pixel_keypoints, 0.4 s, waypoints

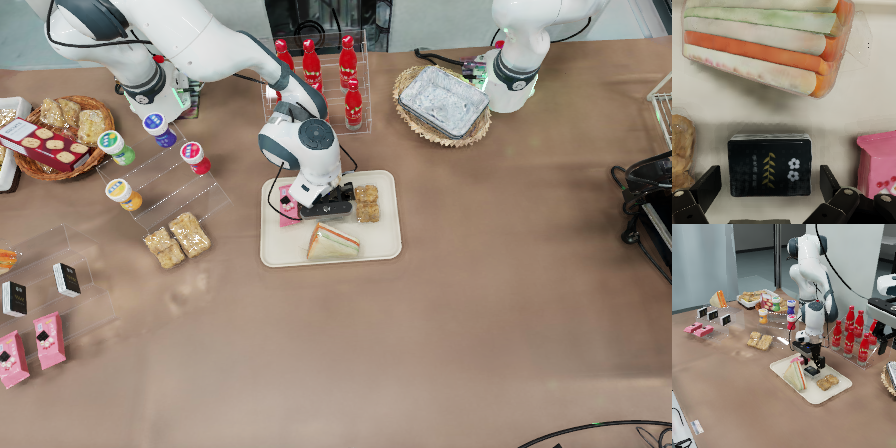R -23 -48 1121, 4 36 93, -99 12 0, 87. Camera 1054, -4 -37 -93

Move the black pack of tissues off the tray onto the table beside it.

R490451518510477516475483516
